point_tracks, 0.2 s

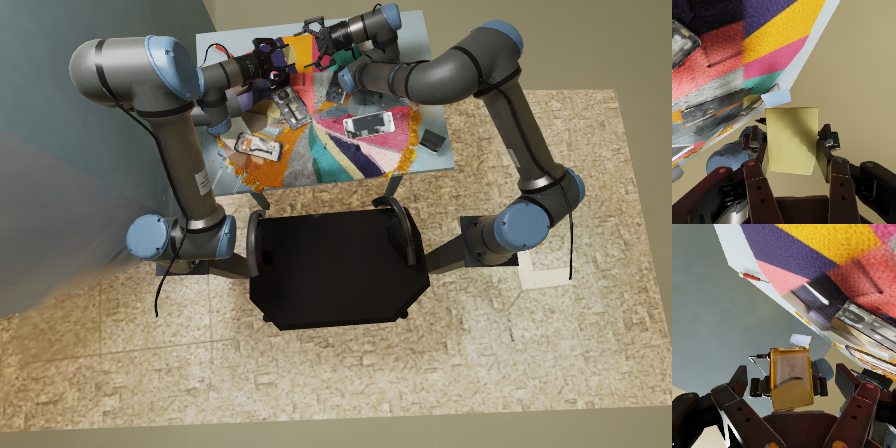R -118 -543 1137, -95 23 22, 31 86 41, 88. L -147 -522 1115, 82 -44 37, -29 -87 -39, 50. Camera 1118, -1 -22 -98
0: (334.7, 38.7, 1.110)
1: (292.7, 33.6, 1.115)
2: (304.6, 69.6, 1.159)
10: (253.6, 66.5, 1.071)
11: (284.5, 43.4, 1.101)
12: (292.4, 67.4, 1.129)

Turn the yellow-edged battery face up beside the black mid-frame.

0: (334.3, 39.3, 1.111)
1: (292.3, 33.9, 1.115)
2: (304.0, 69.9, 1.158)
10: (253.5, 65.9, 1.070)
11: (285.2, 44.0, 1.099)
12: (292.0, 64.7, 1.124)
